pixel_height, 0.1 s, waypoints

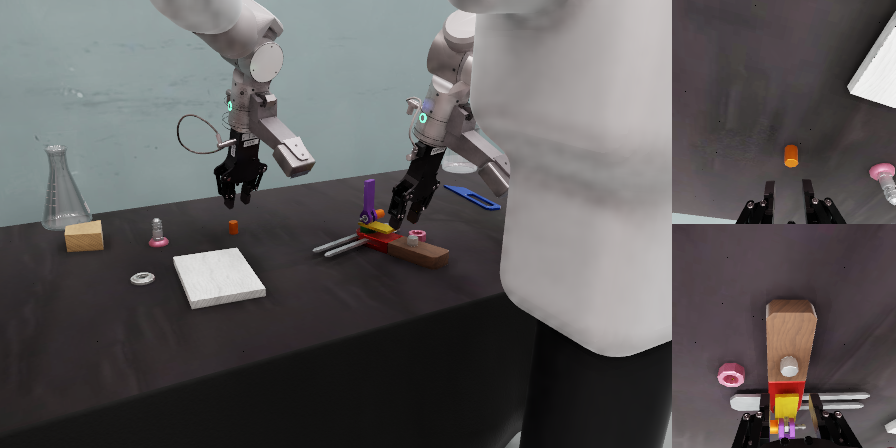R 109 305 880, -24 94 23, -70 0 -71, 38. L -169 303 965, -20 95 25, -72 4 -70, 27. Camera 366, 0 34 94, 100 0 0

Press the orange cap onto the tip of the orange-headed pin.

R405218060500501501501 L236211045499503505501
